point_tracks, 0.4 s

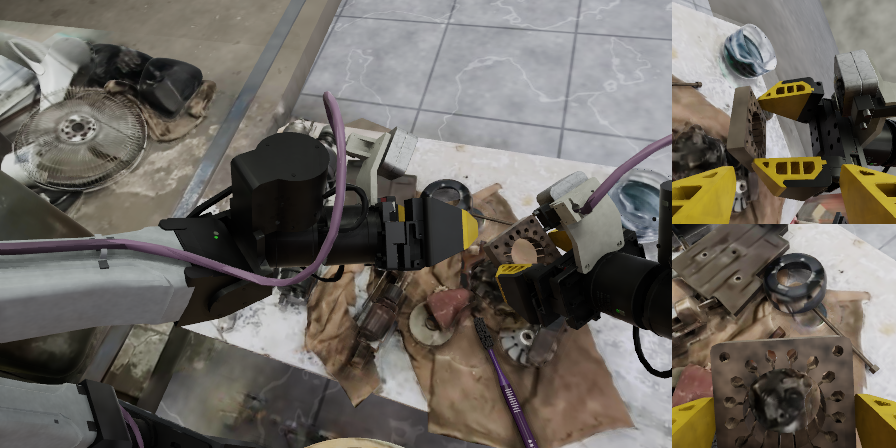R 220 36 472, -34 -19 92, 84 -50 20, 69. L 117 6 429, 98 -4 20, 20 -3 -98, 54. Camera 561, -16 -49 -86
0: (642.7, 292.8, 0.361)
1: (503.7, 277.5, 0.463)
2: (563.7, 235.9, 0.481)
10: (335.1, 235.2, 0.405)
11: (470.5, 229.1, 0.393)
12: (436.1, 230.5, 0.465)

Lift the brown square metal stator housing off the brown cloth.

0: (653.9, 288.2, 0.343)
1: (518.0, 254.6, 0.444)
2: (551.0, 229.2, 0.453)
10: (335.1, 235.2, 0.405)
11: (470.5, 229.1, 0.393)
12: (436.1, 230.4, 0.465)
